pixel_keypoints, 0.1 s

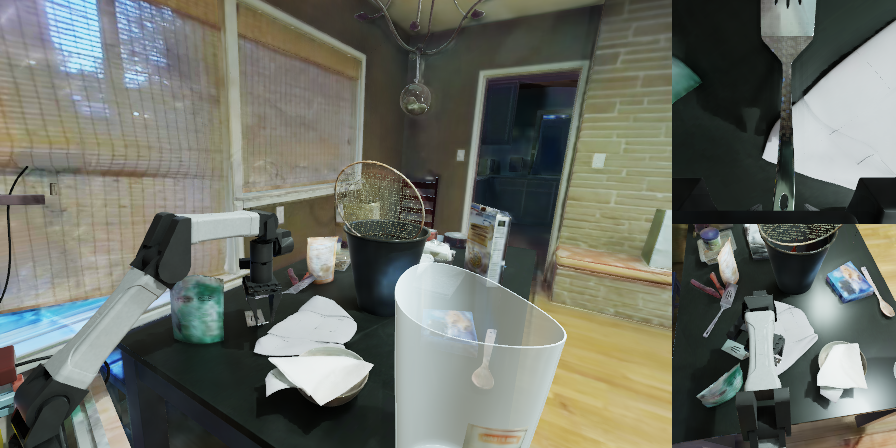R -183 242 833, -5 98 20, 92 -4 39, 36. Camera 518, 2 -98 -22

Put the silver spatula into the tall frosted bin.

R427565490416635493441629494
